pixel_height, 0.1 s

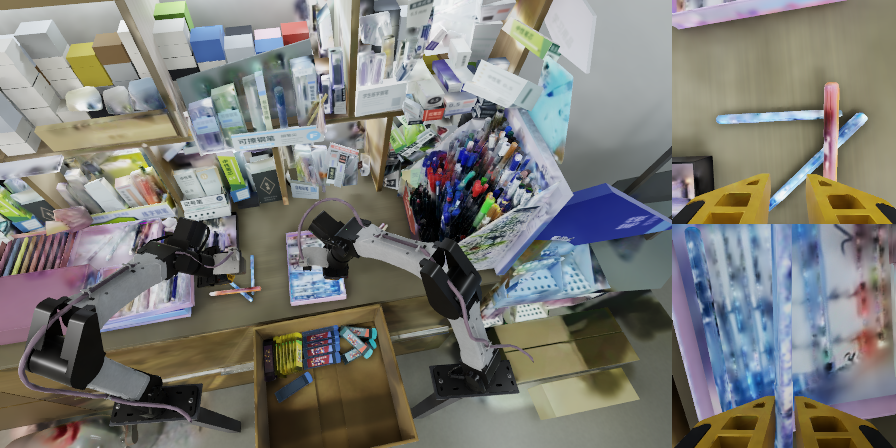R -25 923 447, -26 96 7, 0 -7 100, 8. L -299 893 432, 43 87 24, 9 23 -97, 17. Camera 997, -1 83 55, 100 1 0

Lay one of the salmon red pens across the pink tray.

R327277057499486497493 L229276092497501501499
